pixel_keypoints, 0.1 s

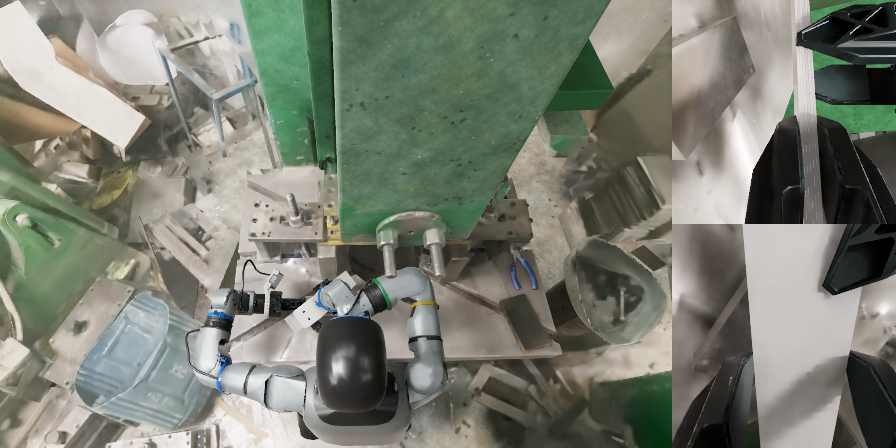R -29 189 996, -18 24 95, -62 -78 8, 45. L -75 204 991, 98 7 19, 20 -24 -95, 8. Camera 1053, -2 -48 -88

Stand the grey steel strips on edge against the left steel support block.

R497606500499631499479591500 L423620500471621504471622497
